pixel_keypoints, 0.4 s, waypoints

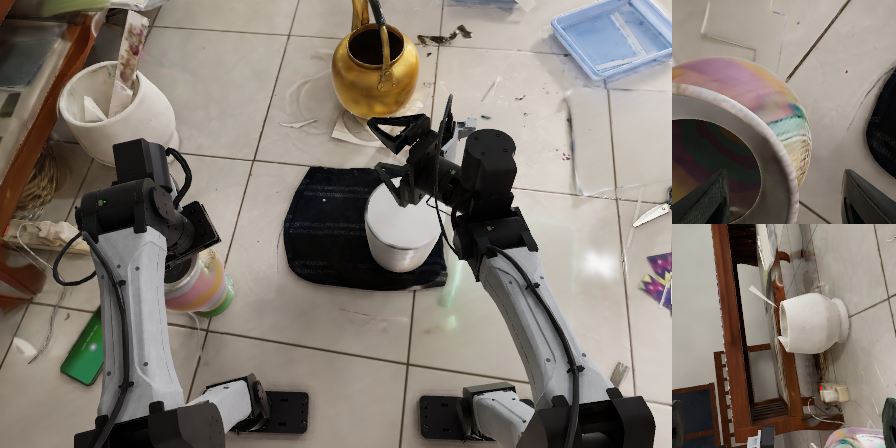R 69 -118 668, -73 -50 47, 17 53 83, 98. L -237 34 710, -5 21 98, 87 -47 14, 56. Camera 861, -7 -40 -91

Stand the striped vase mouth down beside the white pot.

L337516538379520531340549533
